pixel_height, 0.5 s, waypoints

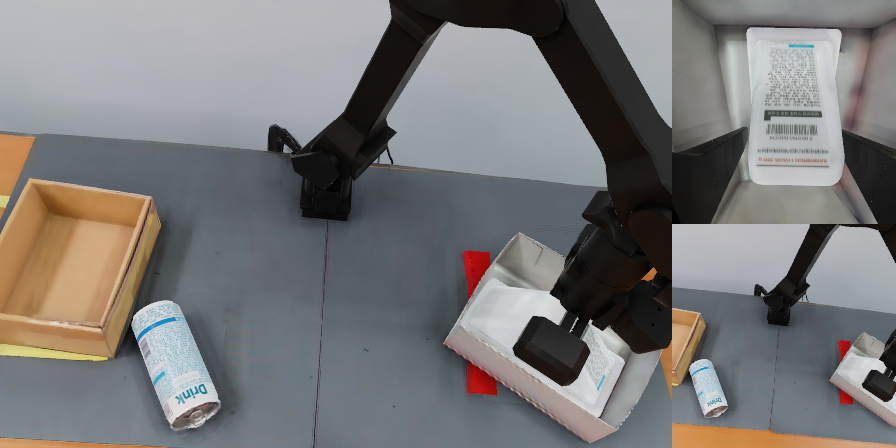R 297 606 297, 0 100 0, -58 0 -81, 81. Camera 648, 7 82 57, 100 -9 0

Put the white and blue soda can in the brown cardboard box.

R568310090499500499500
